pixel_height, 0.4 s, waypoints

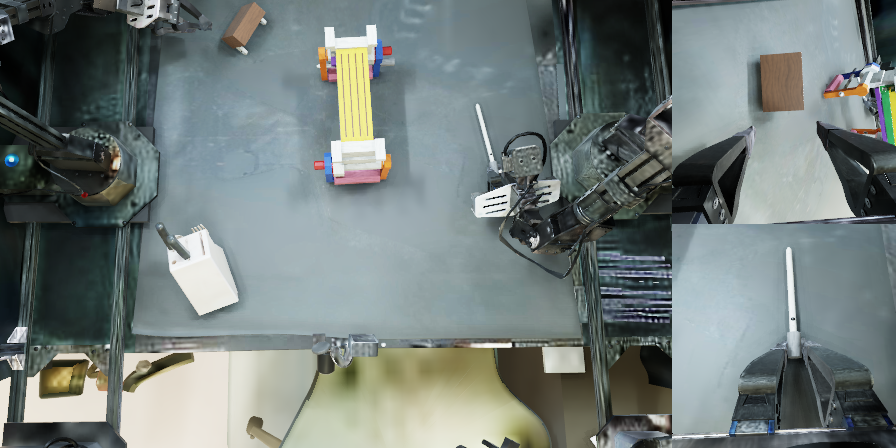R 293 1025 293, -15 66 74, 98 0 19, 13. L -265 958 554, 78 62 11, 61 -71 -34, 62. Camera 1039, -1 98 18, 100 1 0

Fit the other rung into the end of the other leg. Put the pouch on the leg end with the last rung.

R496170014500500500487 L229031043497498490501
